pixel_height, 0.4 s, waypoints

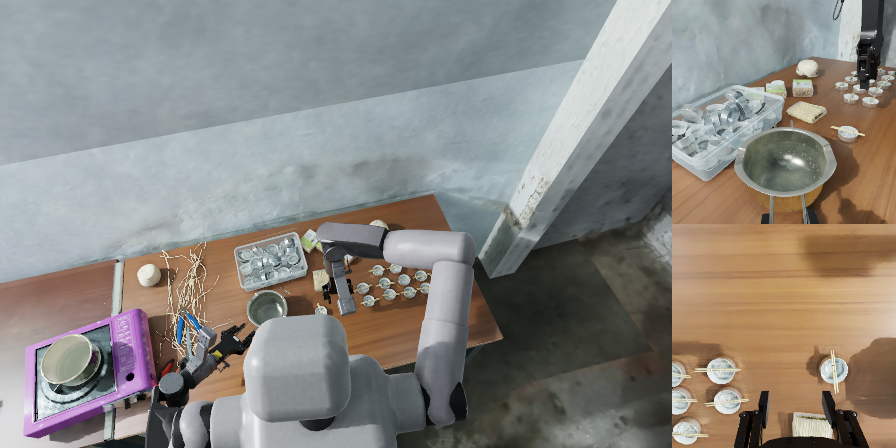R -22 1158 505, 3 99 -14, -98 0 -22, 50. L -307 1208 417, 56 38 73, 79 1 -61, 36. Camera 1269, -2 83 56, 100 3 0

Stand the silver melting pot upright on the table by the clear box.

R339297111500499500501 L247332059499500500520
